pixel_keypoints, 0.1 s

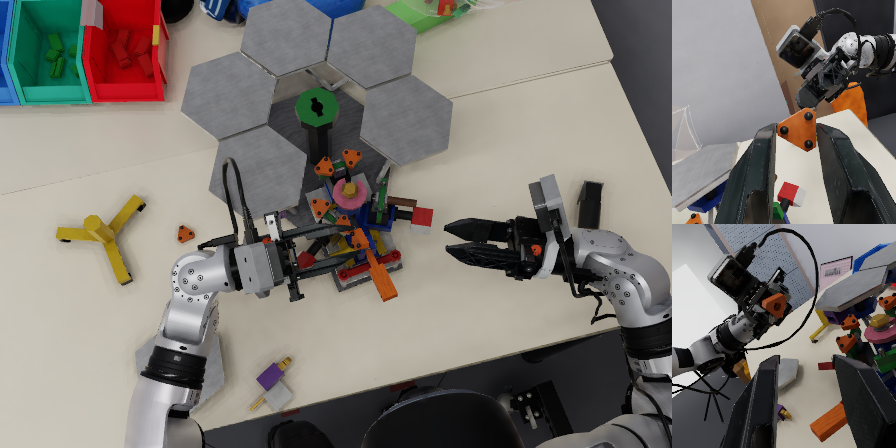R 132 17 753, -99 -13 -3, 6 -65 76, 30. L 13 19 734, 97 -24 -8, 24 97 2, 21. Camera 929, 0 -31 -95

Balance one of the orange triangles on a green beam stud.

R753547476642535505646491496 L413559489520527516515501518
